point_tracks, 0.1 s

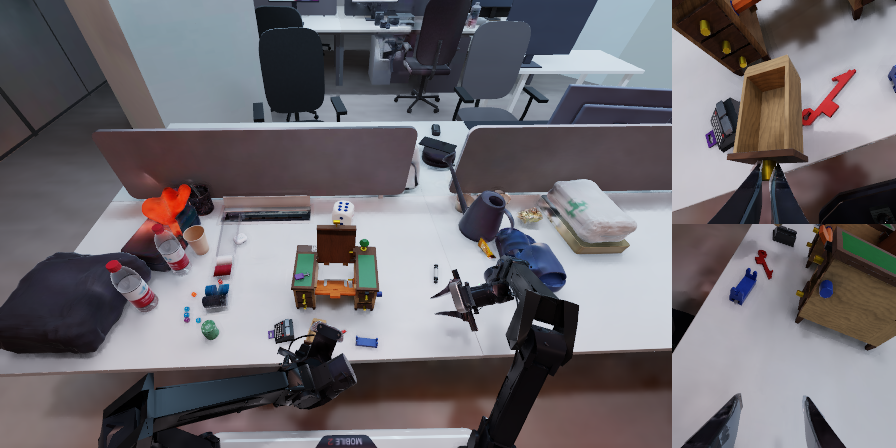R 293 235 835, -86 32 38, -16 -90 41, 40. L -63 325 743, -8 -3 100, 89 46 8, 9. Camera 865, 1 -69 -72
0: (481.1, 295.6, 0.789)
1: (440.4, 315.8, 0.823)
2: (434.2, 294.8, 0.848)
10: (311.2, 376.3, 0.623)
11: (316.6, 352.7, 0.744)
12: (306.5, 347.9, 0.741)

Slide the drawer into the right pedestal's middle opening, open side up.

0: (481.1, 295.6, 0.789)
1: (440.4, 315.9, 0.823)
2: (434.2, 294.7, 0.848)
10: (327.2, 380.2, 0.624)
11: (328.1, 353.7, 0.745)
12: (321.3, 350.5, 0.743)
